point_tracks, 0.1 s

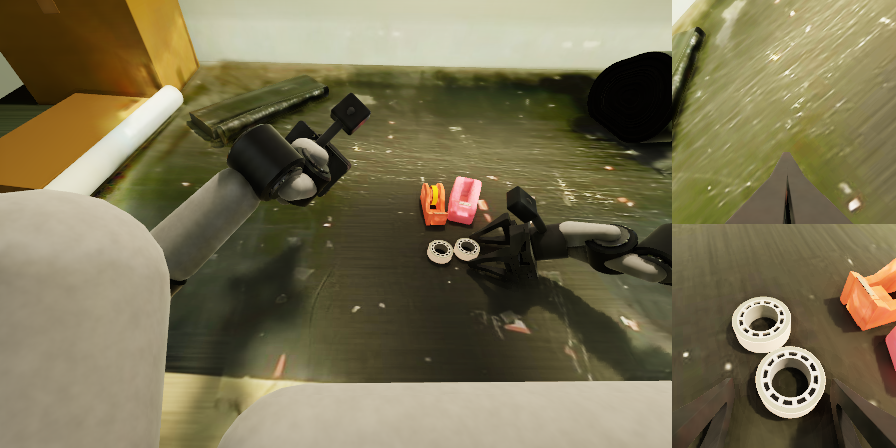R 253 48 601, -81 17 56, 32 -67 67, 61. L -15 -115 583, 25 -20 95, 70 71 -4, 0. Base. Camera 481, -1 -70 -72
0: (554.0, 241.3, 0.534)
1: (474.9, 267.4, 0.574)
2: (476.7, 235.0, 0.628)
10: (303.8, 159.6, 0.469)
11: (331.3, 162.7, 0.582)
12: (323.4, 154.7, 0.583)
base: (0.000, 0.000, 0.000)

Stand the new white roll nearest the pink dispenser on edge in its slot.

0: (551.2, 242.2, 0.537)
1: (472.7, 268.2, 0.577)
2: (474.7, 235.5, 0.631)
10: (303.9, 159.7, 0.469)
11: (331.5, 162.8, 0.582)
12: (323.5, 154.8, 0.583)
